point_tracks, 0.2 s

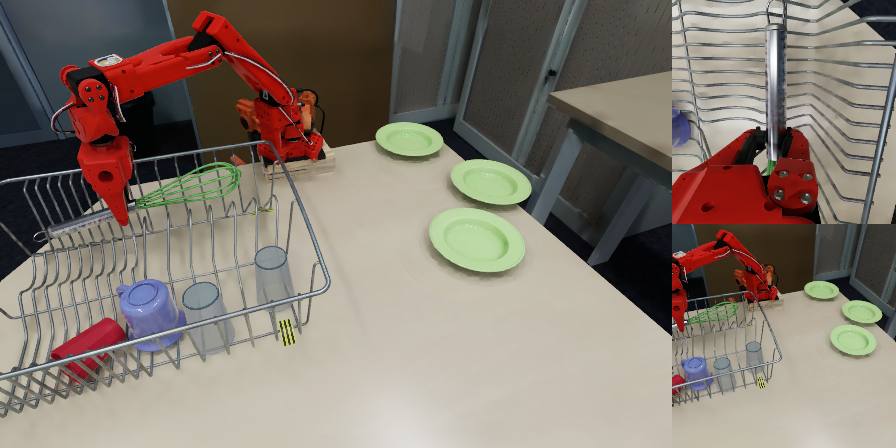R -267 -23 497, -7 80 59, -34 -58 74, 15. Camera 382, 1 -75 -66
0: (96.9, 113.7, 0.426)
1: (123.5, 213.7, 0.484)
2: (125.0, 198.5, 0.510)

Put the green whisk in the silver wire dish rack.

0: (94.4, 118.5, 0.434)
1: (122.5, 212.4, 0.499)
2: (123.6, 203.7, 0.513)
